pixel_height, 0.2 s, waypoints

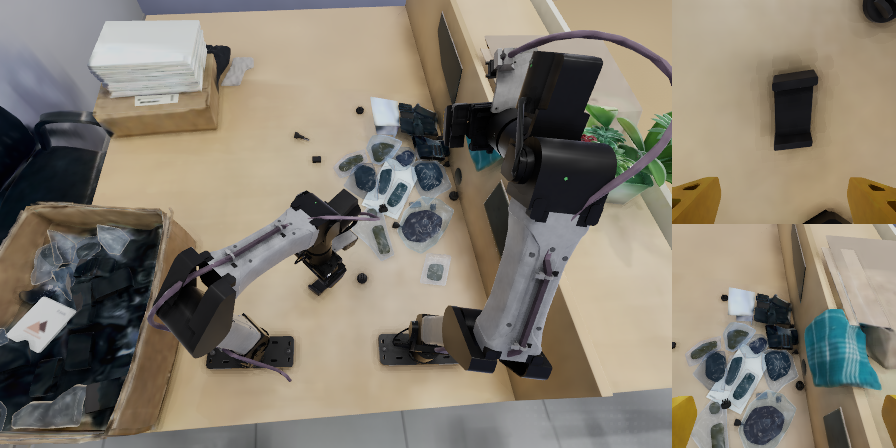R 246 406 407, 11 54 84, 99 -14 -4, 94. L -32 779 294, -1 100 -2, 70 0 -71, 63. Camera 881, 1 88 47, 100 -1 0

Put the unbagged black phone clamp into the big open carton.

R491116475500500500500 L322273071501500499499
